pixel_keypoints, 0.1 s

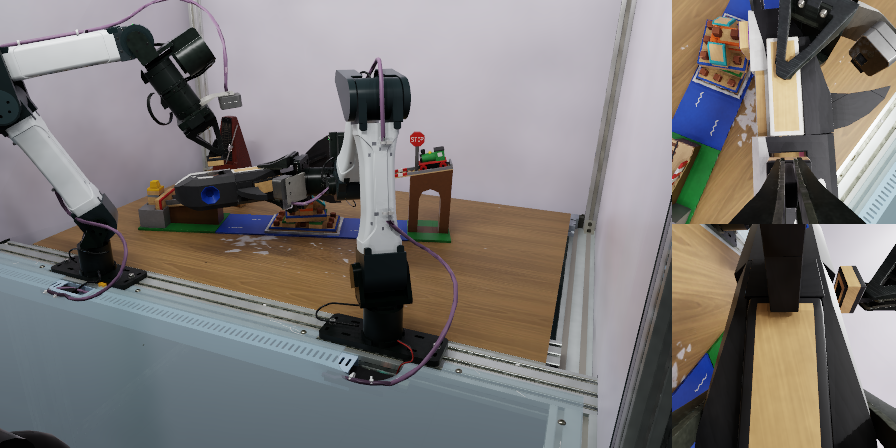R -147 -87 1157, -98 0 22, -7 -94 -32, 63. L -236 -151 1108, 51 74 43, 28 33 -90, 5. Camera 503, 0 -93 -37

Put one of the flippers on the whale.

R486437500433462498428413502 L346315502384392504383389500
